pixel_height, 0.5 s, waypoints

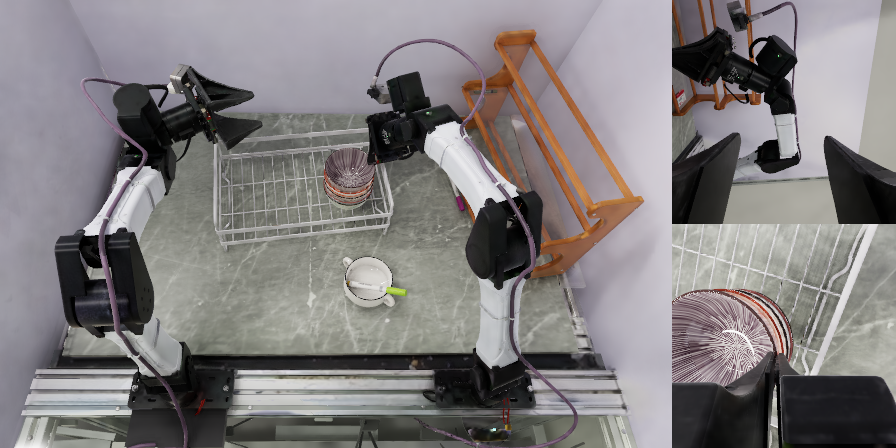R 112 788 655, -41 78 48, 88 20 42, 4. L -134 592 597, 86 -7 51, -7 -100 -2, 70. Camera 967, 3 85 52, 100 -4 0

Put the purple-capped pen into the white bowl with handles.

R371157181500500501536 L249109376500500500499
